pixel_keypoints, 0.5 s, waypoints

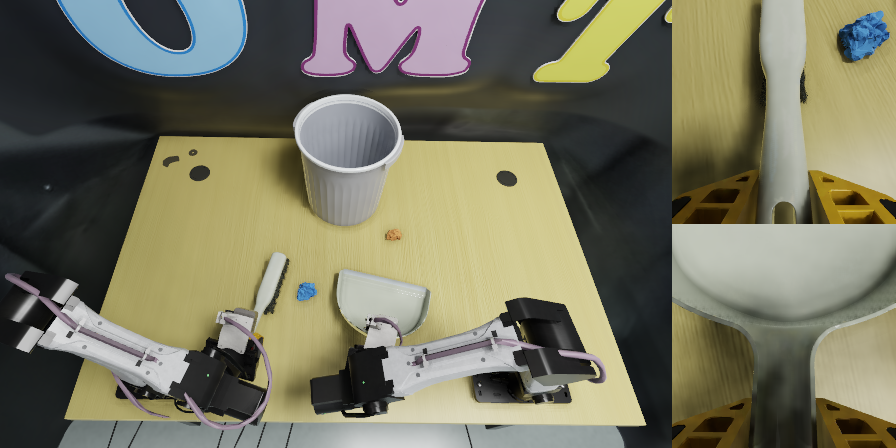R 75 272 792, 8 5 100, 98 19 -9, 27. L -184 234 810, 17 -26 95, 97 22 -11, 22. Camera 882, 2 -53 -85

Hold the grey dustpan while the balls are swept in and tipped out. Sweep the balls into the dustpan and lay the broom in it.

R578690487561665487572666492 L396698481423646485413642481
